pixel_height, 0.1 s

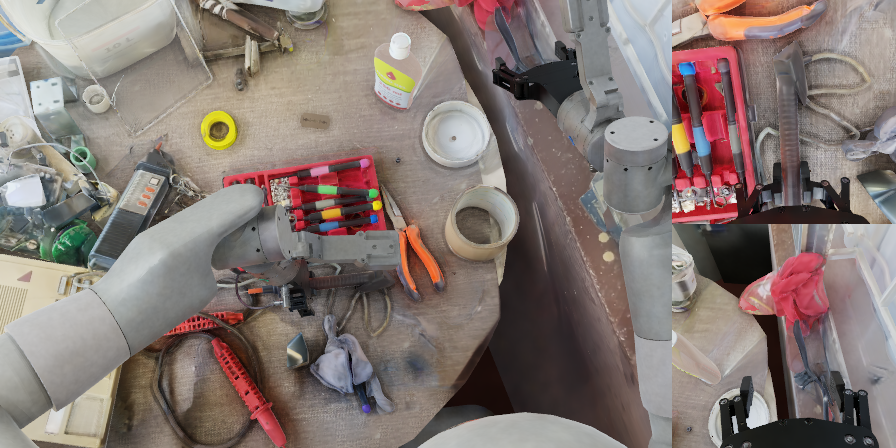R 244 939 487, -22 59 78, 96 -1 28, 71. L -38 1095 237, 22 98 2, 11 0 -99, 16. Camera 1118, 0 96 28, 100 0 0

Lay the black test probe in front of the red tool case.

L306284023500500500513
